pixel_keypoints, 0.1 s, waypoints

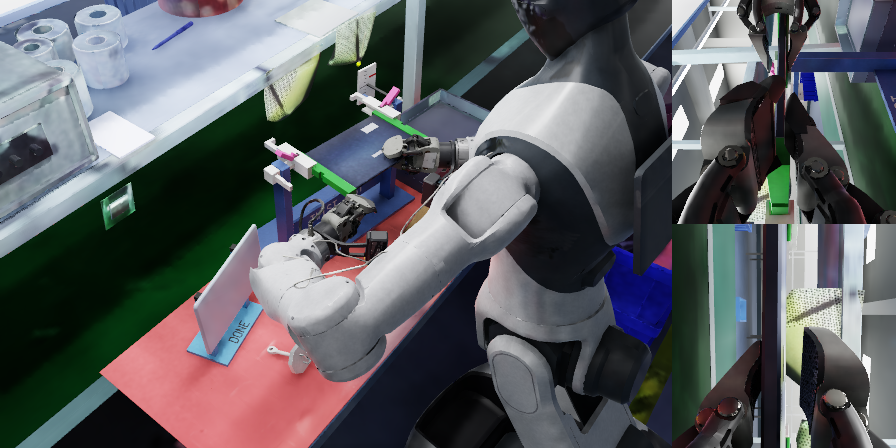R 107 -150 1363, -100 -1 1, 0 -72 -70, 20. L 60 -39 1260, 65 -53 55, 0 72 69, 0. Camera 1140, 0 -72 -69

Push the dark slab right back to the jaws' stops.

R604397500549405498550387501 L492516502530474502531463502
